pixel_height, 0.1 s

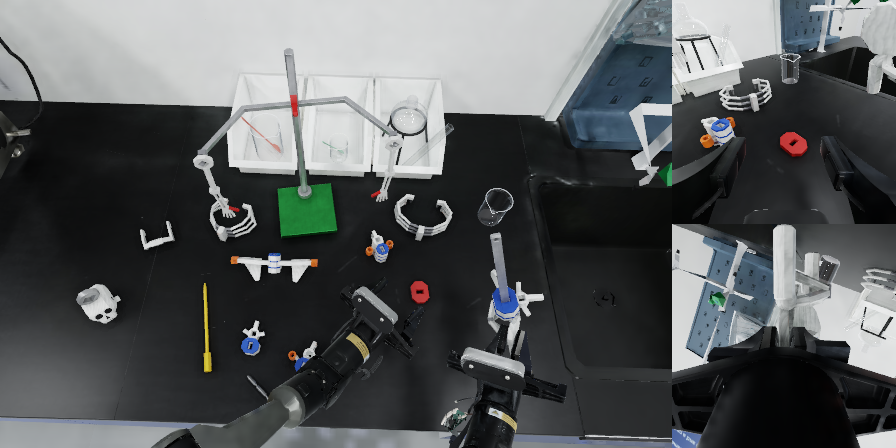R 273 678 165, 45 19 87, -85 38 35, 8. L 116 765 255, 65 28 70, 73 2 -68, 66. Camera 839, 0 88 47, 100 0 0

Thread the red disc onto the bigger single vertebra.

R506337150497495496492 L404302064498500501499
